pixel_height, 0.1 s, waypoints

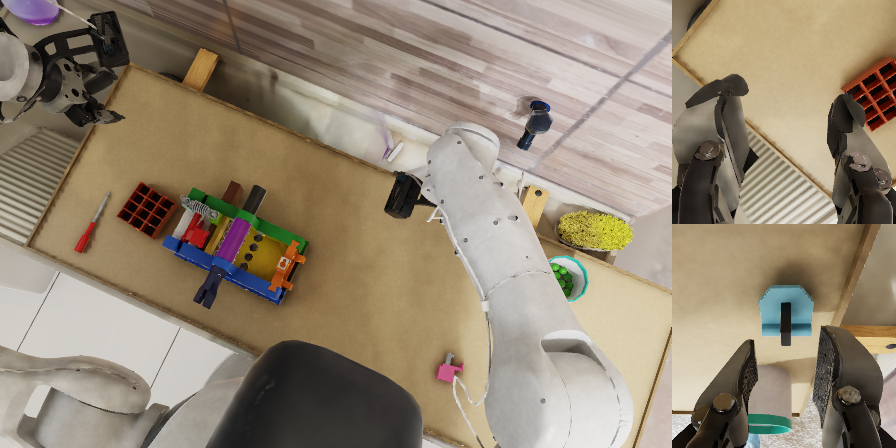R 223 983 209, 24 97 -10, 36 0 93, 35. L -339 852 368, 39 91 15, 37 0 -93, 45. Camera 1060, 0 98 21, 100 0 0

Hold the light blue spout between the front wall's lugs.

R472226071500501500501 L109101208500500500501
